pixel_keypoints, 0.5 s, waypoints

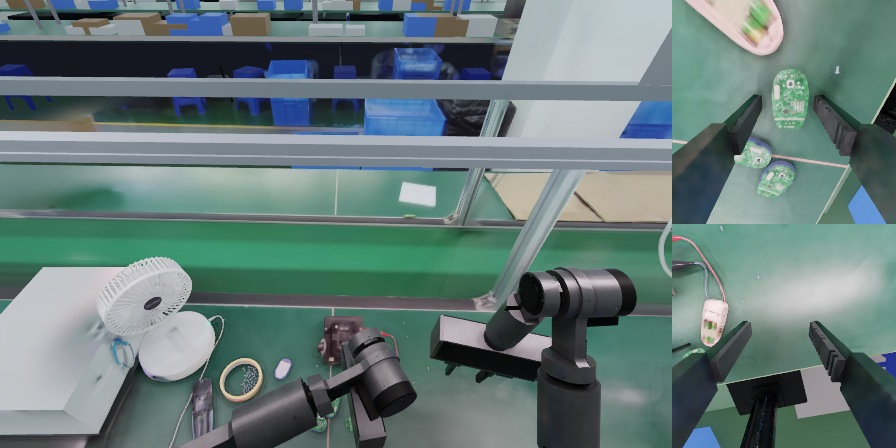R 239 280 597, 3 65 76, 97 16 -18, 49. L 44 400 653, 0 75 66, 16 65 -75, 43. Base. Camera 742, 0 -76 -65

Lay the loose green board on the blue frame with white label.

R648690500610716499644729501 L525757499525808514520777486 B500500500
